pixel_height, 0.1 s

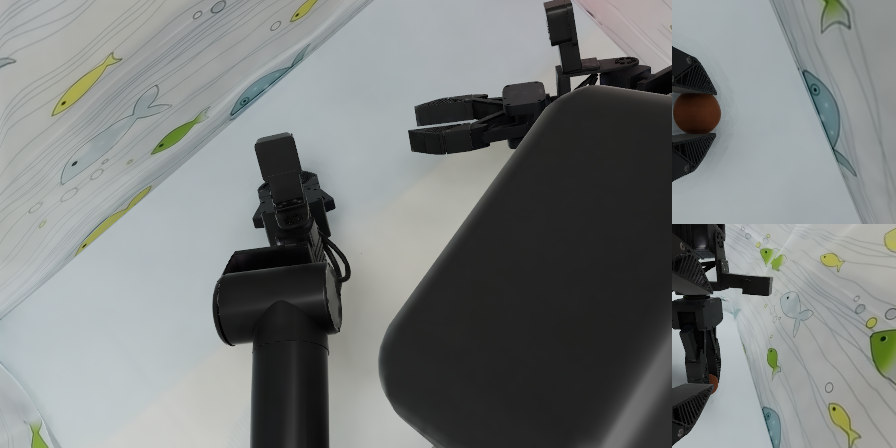R 94 915 260, -96 26 -6, 18 79 58, 78. L -69 1084 226, -13 85 51, 97 0 24, 35. Camera 1111, 0 99 15, 100 0 0

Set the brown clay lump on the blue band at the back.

R413128195500500500499 L288184027500500500498
